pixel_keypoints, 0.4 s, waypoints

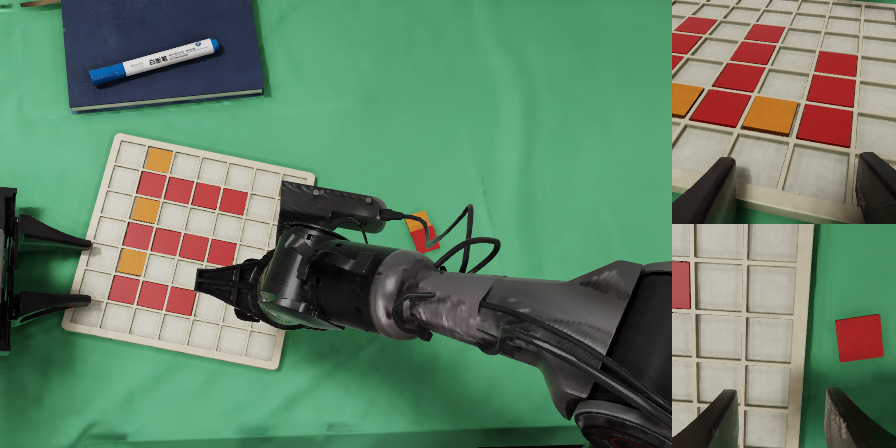R -52 72 820, -15 16 98, 98 15 12, 37. L -259 49 852, 89 7 45, 8 94 -32, 50. Camera 865, 11 -31 -94

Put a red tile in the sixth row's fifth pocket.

R491600534449599532511604531 L125568516236635528237531530
